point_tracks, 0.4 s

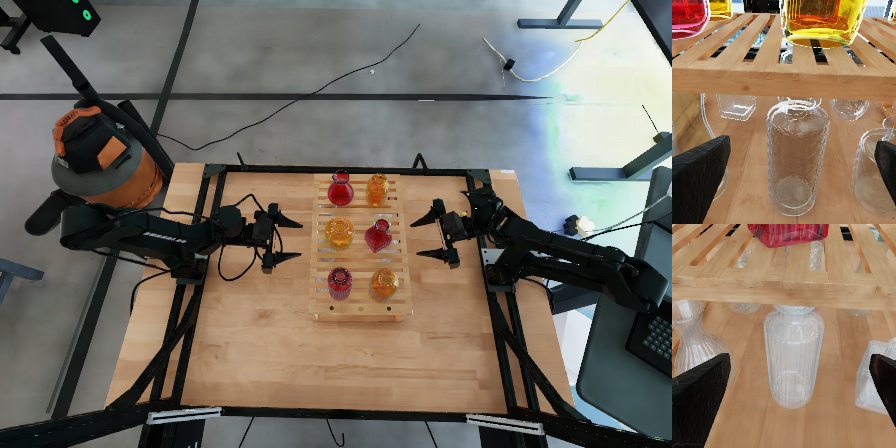R 225 42 850, -93 23 27, -10 -90 42, 79. L -105 44 847, 98 9 19, 0 91 -42, 79. Camera 927, 0 -42 -91
0: (463.4, 229.3, 0.817)
1: (421.6, 256.1, 0.829)
2: (414.1, 222.9, 0.871)
10: (252.9, 236.5, 0.825)
11: (296.8, 257.2, 0.826)
12: (298.8, 223.9, 0.868)

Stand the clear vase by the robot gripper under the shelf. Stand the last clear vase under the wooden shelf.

done
